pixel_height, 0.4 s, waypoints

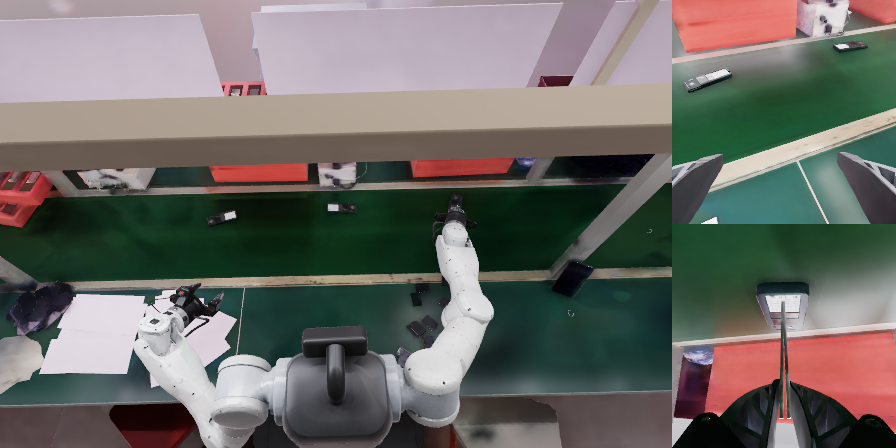R 434 1253 885, 30 44 85, -94 0 33, 6. L -429 1179 523, 30 56 77, 93 -1 -36, 80. Camera 1354, -2 84 55, 100 2 0

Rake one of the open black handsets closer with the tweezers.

R457208101499500500494
